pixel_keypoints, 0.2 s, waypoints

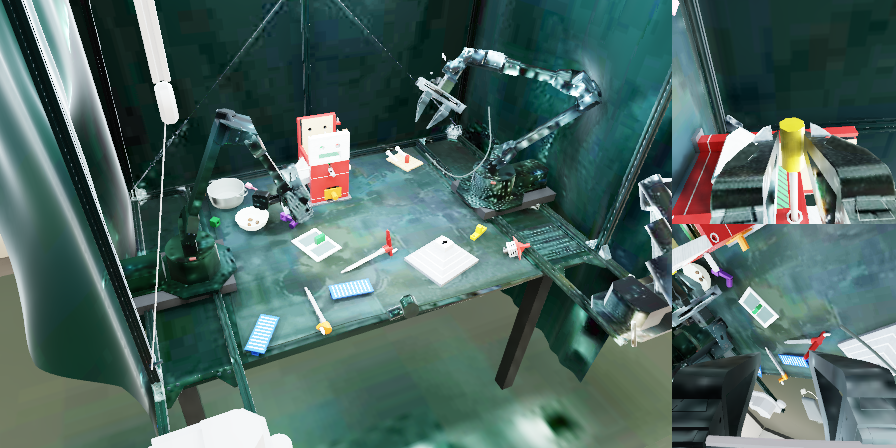R 251 -294 1414, -53 80 28, 85 51 16, 33. L -155 -148 1480, -33 -58 74, 0 -78 -62, 15. Camera 936, 0 -78 -62

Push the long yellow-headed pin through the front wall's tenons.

R612292500580341500593354499 L462458502451422505451430498
